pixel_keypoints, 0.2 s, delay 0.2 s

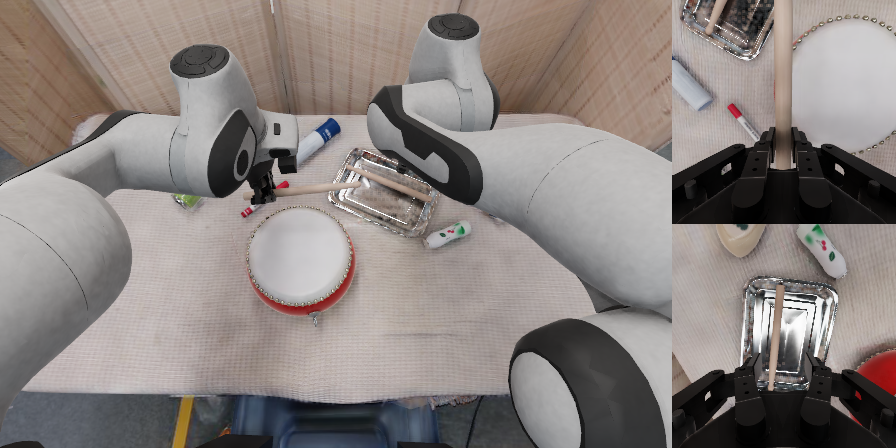R 151 -142 812, -2 38 92, -33 87 -37, 46. L -131 -65 738, 8 38 92, 6 92 -39, 16. Camera 868, -1 -39 -92

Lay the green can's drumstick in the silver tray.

R568319351548360374543403367 L428371517444432518445419510
